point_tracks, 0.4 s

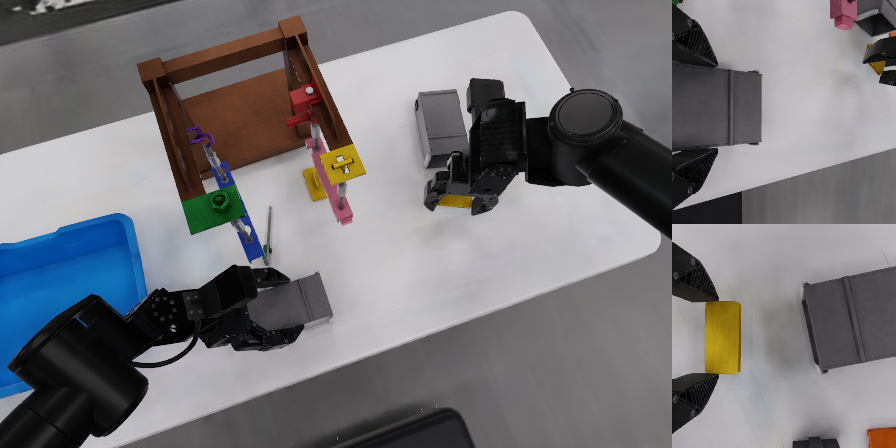R 204 -32 834, -1 31 95, 100 9 -2, 65. L -71 130 767, 66 4 75, 32 89 -33, 72. Camera 817, 0 -35 -94
0: (472.7, 177.8, 0.720)
1: (428.8, 203.3, 0.834)
2: (477.7, 207.8, 0.833)
10: (229.2, 312.7, 0.677)
11: (299.9, 332.8, 0.751)
12: (283.2, 278.5, 0.782)

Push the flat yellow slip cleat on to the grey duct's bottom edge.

0: (483.4, 190.4, 0.711)
1: (447.1, 215.5, 0.824)
2: (471.2, 211.0, 0.829)
10: (229.1, 312.7, 0.677)
11: (295.9, 320.2, 0.758)
12: (286.8, 290.3, 0.775)
